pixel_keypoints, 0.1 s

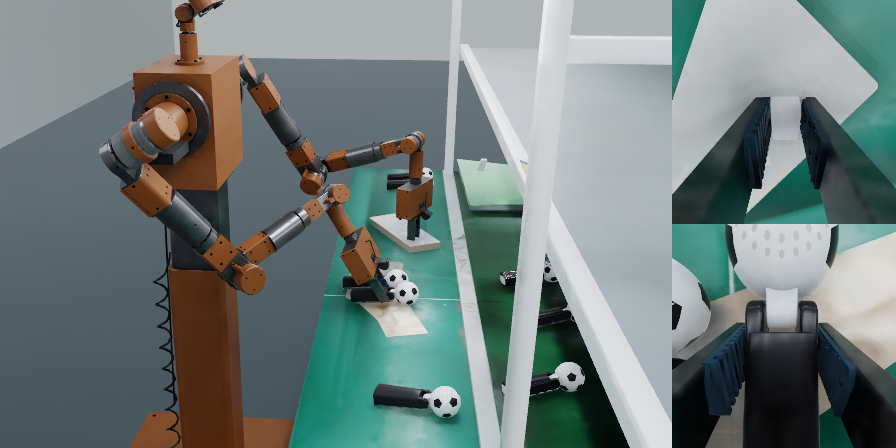R 120 173 1989, 50 84 22, -17 35 -92, 38. L 231 31 2363, 0 94 34, -51 29 -81, 19. Camera 875, 0 -94 -34

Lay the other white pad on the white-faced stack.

R524543500549593505545613494 L578458500573519498581511502
